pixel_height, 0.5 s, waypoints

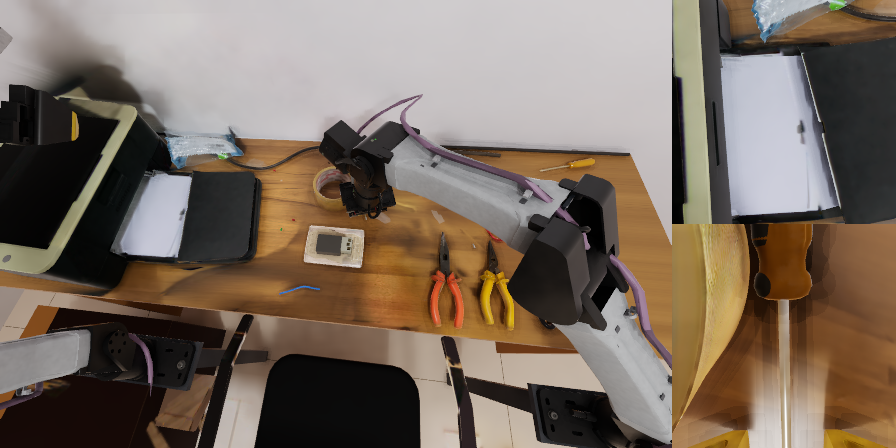R 30 540 299, -4 98 20, 98 0 18, 24. L -412 240 270, 4 87 48, 99 3 -13, 94. Camera 559, -6 90 43, 100 6 0

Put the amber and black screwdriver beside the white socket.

R364208013499500500496 L035126319500500500501
